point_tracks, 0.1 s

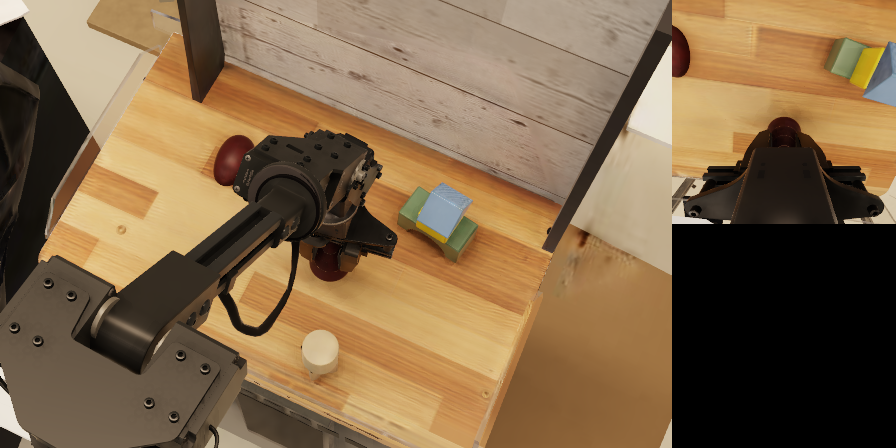R -5 19 851, -1 38 93, 95 28 -11, 23. Camera 864, 0 -36 -93
0: (330.2, 186.5, 0.740)
1: (304.4, 241.1, 0.853)
2: (356.1, 256.3, 0.849)

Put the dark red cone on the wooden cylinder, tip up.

0: (326.9, 200.7, 0.702)
1: (307.8, 256.9, 0.816)
2: (347.2, 267.8, 0.812)
